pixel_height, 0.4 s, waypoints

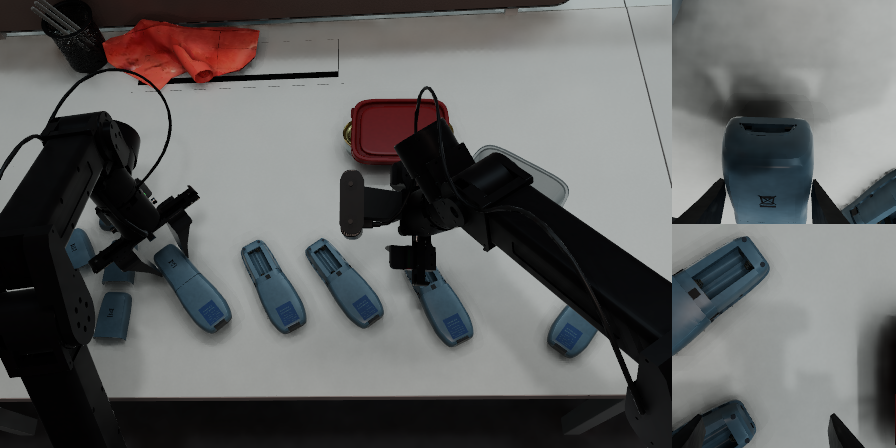R 19 773 373, -40 88 27, 5 -27 96, 59. L -303 839 356, 22 94 -26, 77 -1 64, 42. Camera 882, -7 90 44, 100 8 0

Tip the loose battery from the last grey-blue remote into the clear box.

R306245114490545557507 L224238075500475499458
